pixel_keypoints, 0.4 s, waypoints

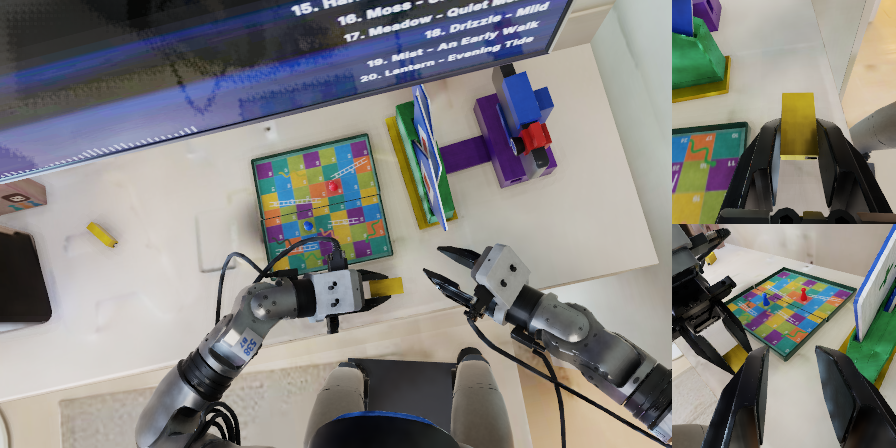R 127 48 750, -78 -41 47, 56 -79 24, 30. L 61 86 809, 91 -7 40, 13 98 -12, 22. Camera 850, -12 -18 -98

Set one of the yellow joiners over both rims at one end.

R717581509610578493624535523 L476572490562580484564560470
